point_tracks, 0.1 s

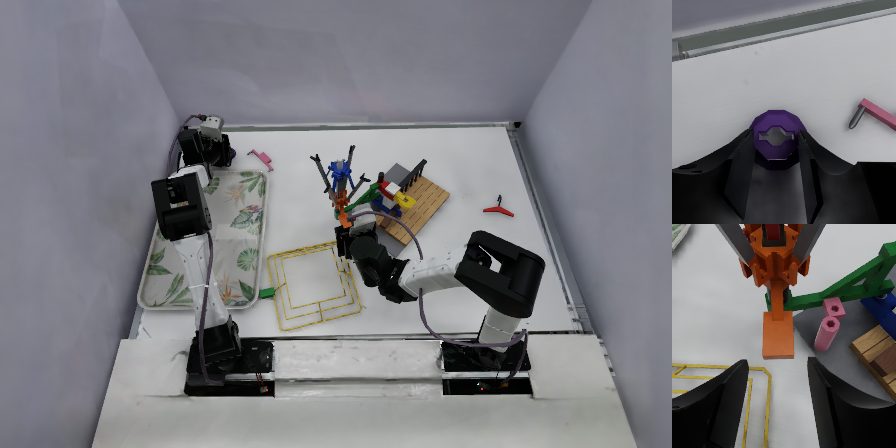R 34 17 982, -30 -67 68, 95 -27 16, 49. L -358 -238 1216, 20 -58 79, 98 19 -11, 35. Camera 959, 0 -50 -87
0: (365.2, 264.4, 0.901)
1: (336.4, 234.0, 0.976)
2: (361.3, 226.7, 0.987)
10: (208.3, 167.5, 1.121)
11: (233.8, 151.9, 1.213)
12: (217.9, 149.2, 1.219)

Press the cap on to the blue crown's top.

0: (365.3, 264.6, 0.901)
1: (336.3, 234.1, 0.976)
2: (361.4, 226.8, 0.987)
10: (207.5, 159.6, 1.088)
11: (228.4, 143.4, 1.182)
12: (222.5, 142.4, 1.184)
